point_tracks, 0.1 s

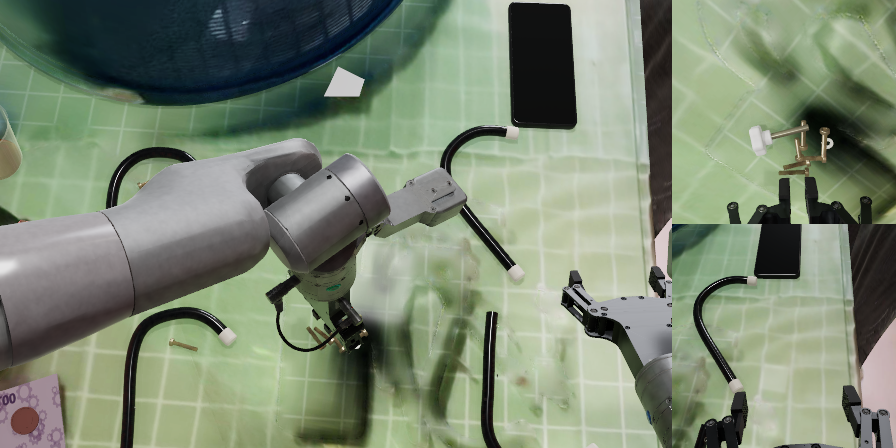R 267 57 899, -6 -52 85, 100 -5 4, 70. L -8 92 951, 1 38 93, 61 73 -31, 11. Camera 965, 0 -39 -92
0: (662.4, 366.3, 0.797)
1: (570.5, 286.7, 0.897)
2: (664.5, 281.8, 0.901)
10: (325.0, 276.8, 0.840)
11: (337.0, 327.9, 0.947)
12: (318.3, 304.3, 0.956)

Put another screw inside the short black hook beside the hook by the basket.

10: (347.3, 292.3, 0.836)
11: (356.4, 343.0, 0.941)
12: (337.1, 319.6, 0.951)
